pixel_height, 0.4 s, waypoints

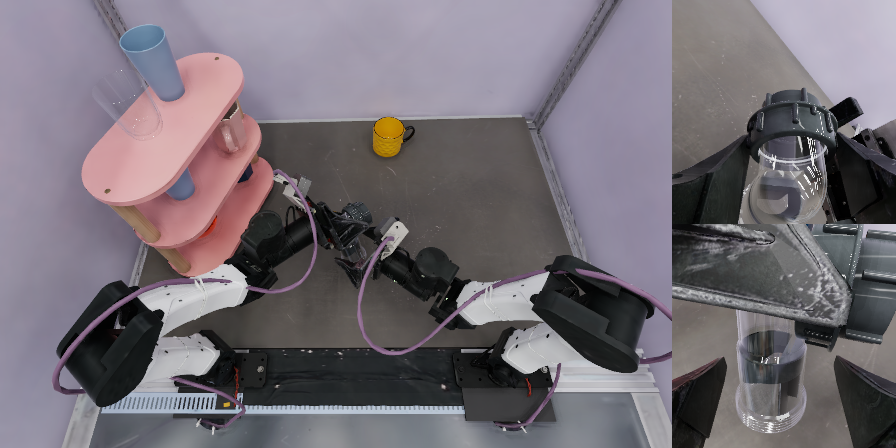R 11 706 344, -79 1 61, 61 2 79, 88. L 12 650 374, 81 2 58, 45 -65 -61, 68. Camera 854, -3 87 49, 100 4 0

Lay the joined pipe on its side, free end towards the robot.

R353245148500502500501 L353220206500500500459
